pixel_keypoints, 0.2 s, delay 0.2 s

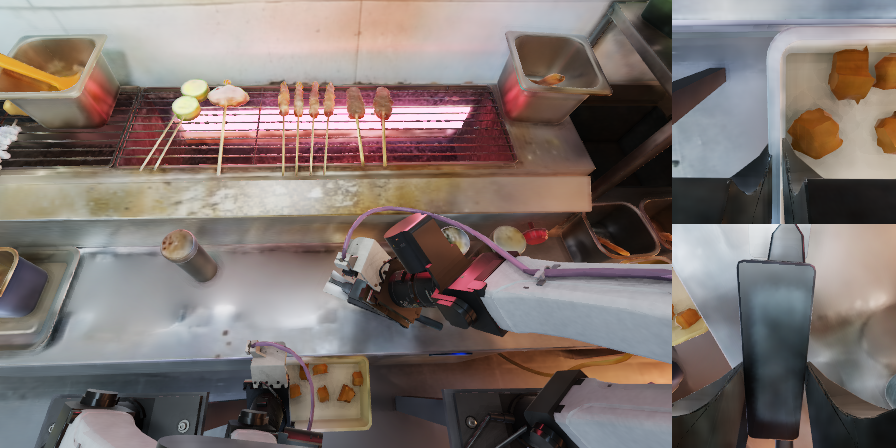R 90 142 580, -47 24 85, 39 -80 44, 38. L -112 347 640, 4 -9 100, 100 -3 -4, 4. Camera 699, 1 -47 -88

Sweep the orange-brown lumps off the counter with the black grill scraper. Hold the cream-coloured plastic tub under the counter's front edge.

R601618496552626516557611486 L429823500449755500441756500
